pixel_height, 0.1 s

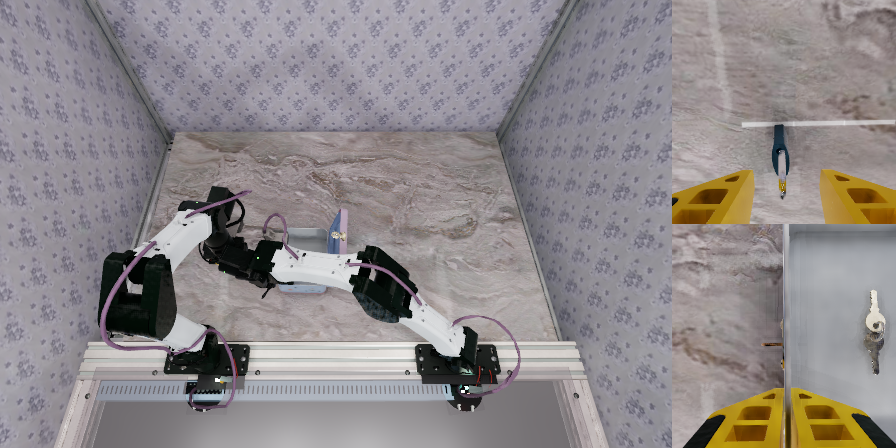R -150 892 386, 2 88 48, 100 0 -4, 2. L -275 889 406, 3 100 2, 100 -3 -1, 34. Camera 945, 0 86 50, 100 0 0

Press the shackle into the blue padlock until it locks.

R282266053501502498498 L233265045496500503501
